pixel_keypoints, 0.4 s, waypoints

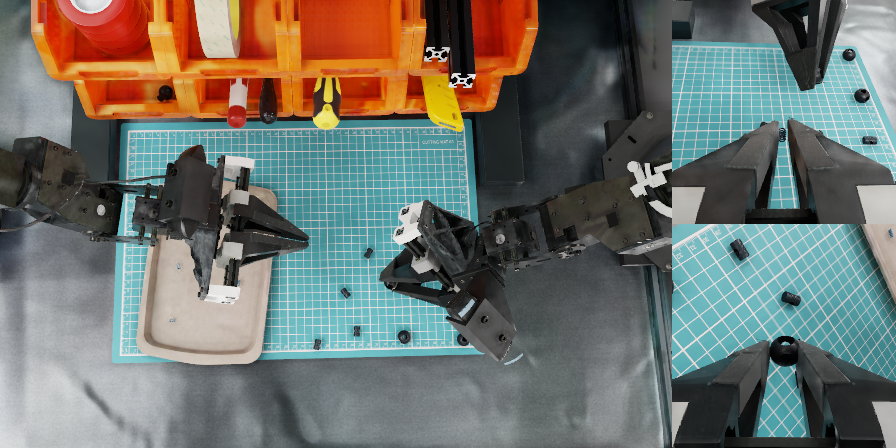R 68 65 749, -72 31 62, -64 -63 -43, 13. L -41 18 710, 95 15 26, -6 95 -30, 2. Camera 800, 3 -18 -98

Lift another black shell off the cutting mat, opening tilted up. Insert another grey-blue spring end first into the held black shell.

R642532520547577491540555501 L381505542490531501491507497
